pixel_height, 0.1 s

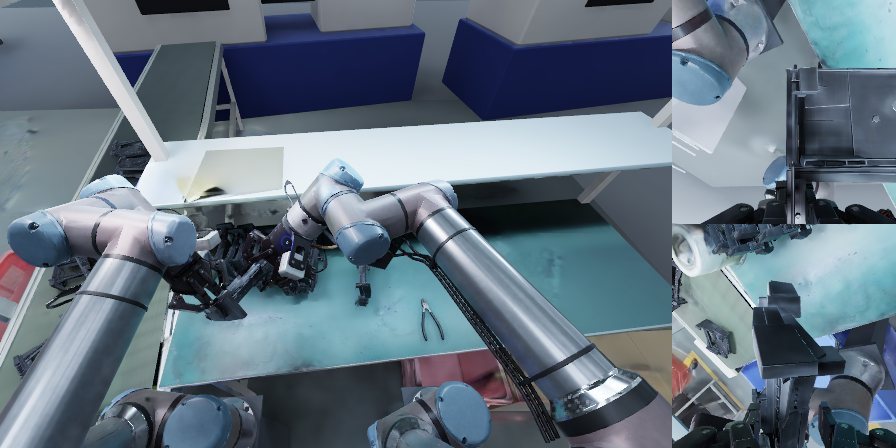R -182 537 289, -65 70 -31, 74 48 -46, 50. L -232 542 224, 60 67 -44, 43 19 88, 15. Camera 926, 0 77 64, 100 0 0

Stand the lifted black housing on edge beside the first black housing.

R254280387500500500501 L225309385500500500485
